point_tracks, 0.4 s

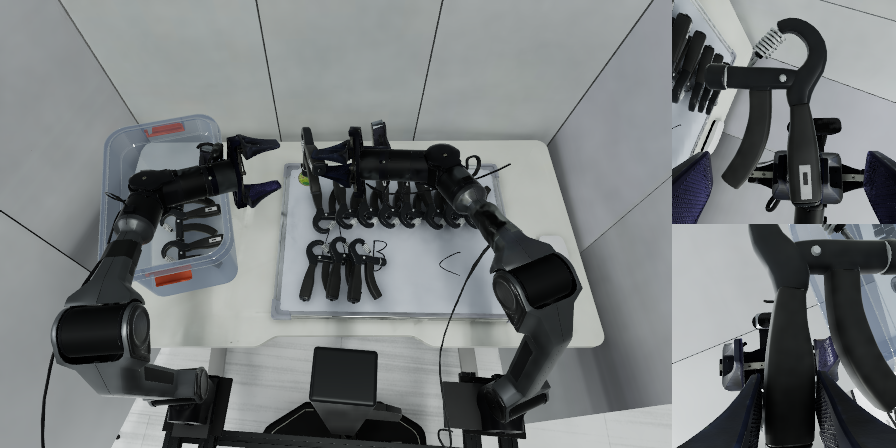R -29 -115 772, -97 -7 21, 9 75 66, 29. L -121 -111 781, 87 -28 40, 5 -76 -65, 84. Camera 961, -1 -47 -88
0: (384.5, 164.8, 0.746)
1: (318.8, 151.2, 0.756)
2: (321.9, 173.4, 0.788)
10: (208.8, 180.4, 0.733)
11: (270.6, 140.9, 0.747)
12: (273.2, 187.8, 0.815)

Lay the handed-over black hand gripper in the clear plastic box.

0: (384.6, 164.9, 0.744)
1: (319.7, 157.9, 0.763)
2: (320.9, 167.0, 0.777)
10: (248.3, 172.4, 0.766)
11: (306.6, 134.9, 0.784)
12: (306.6, 181.6, 0.847)
